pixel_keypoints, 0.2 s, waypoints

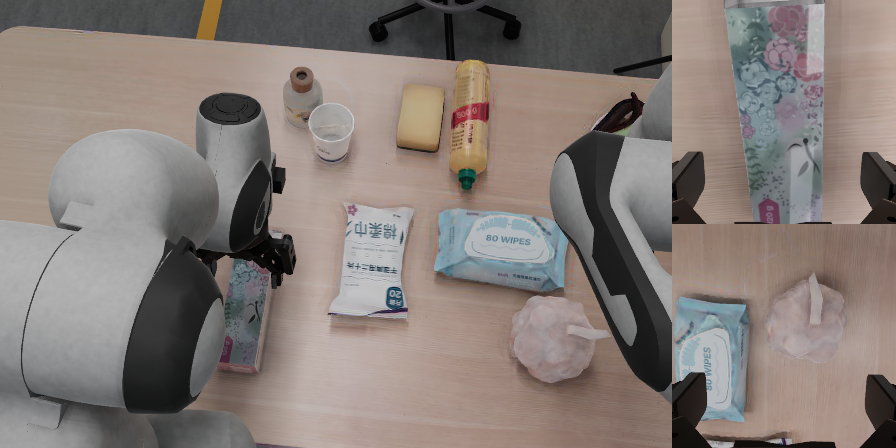R 326 20 990, 0 47 88, -10 88 -46, 85. L -132 75 1196, -4 63 78, 98 16 -8, 85. Camera 1201, 0 -44 -90

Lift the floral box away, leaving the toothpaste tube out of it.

L407502510447589509375576507
